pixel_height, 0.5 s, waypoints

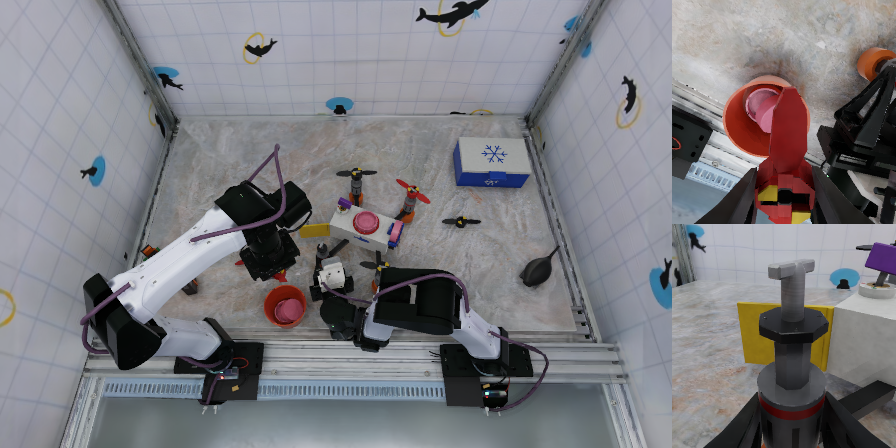R -48 875 397, -25 6 97, 97 -1 25, 30. L -139 763 321, 3 100 1, 85 -3 53, 28. Camera 950, -2 87 49, 100 2 0

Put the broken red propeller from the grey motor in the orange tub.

R324259075500500500470 L284298123499530503472
